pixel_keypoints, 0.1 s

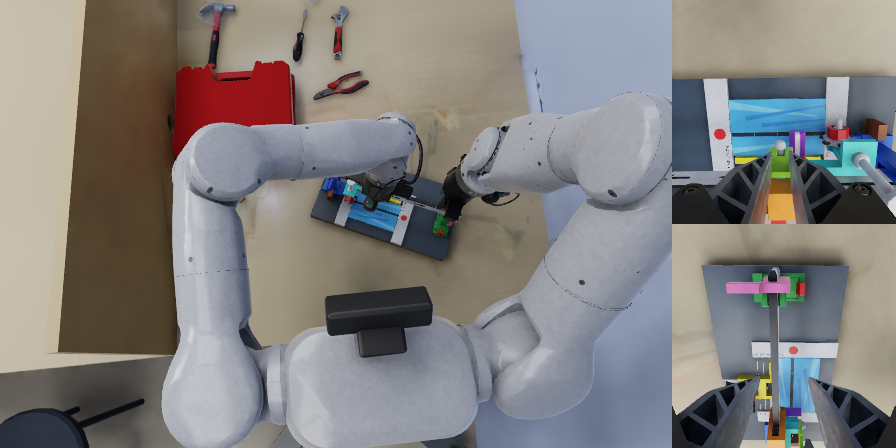R 228 -54 942, -20 23 95, -33 90 -29, 33. L 92 -63 991, 1 31 95, -94 -32 11, 11. Camera 1057, 0 -30 -95

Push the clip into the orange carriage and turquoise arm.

R630437500607445501600481499 L545428503536458502544462503
